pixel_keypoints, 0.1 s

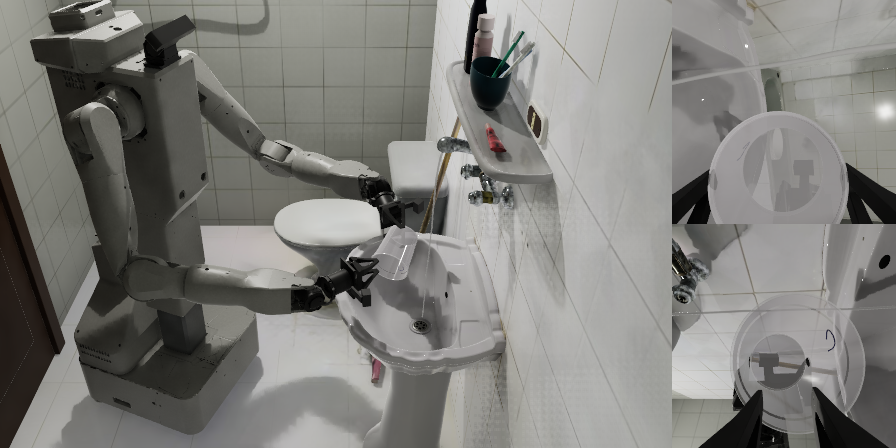R 106 117 1772, 85 -34 41, 2 79 61, 33. L 188 33 1862, 30 70 -65, -10 -65 -75, 86. Camera 1368, 0 -83 -56

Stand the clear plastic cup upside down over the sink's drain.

R496590495533554493533578496 L553476495567510501569535503
